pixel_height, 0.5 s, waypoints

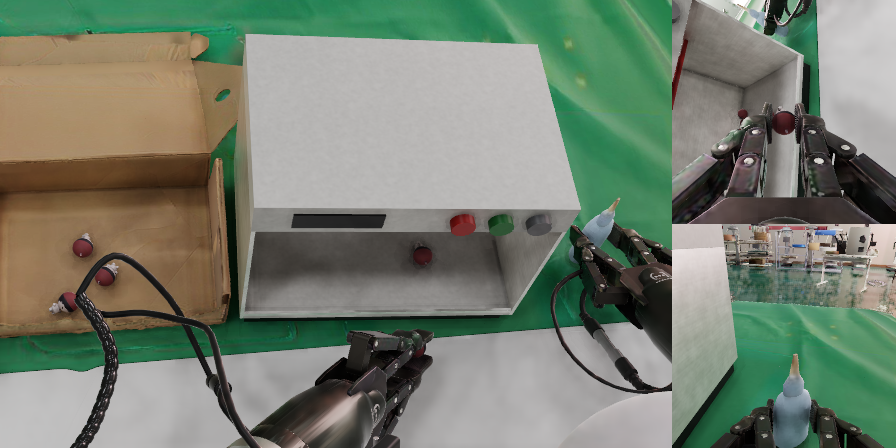R 413 843 557, -24 45 86, 96 -1 27, 37. L 184 769 369, 59 44 68, 12 78 -61, 19. Camera 886, 12 83 54, 99 -14 0

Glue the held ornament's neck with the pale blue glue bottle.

R596235041501501500528 L415351117500500500487
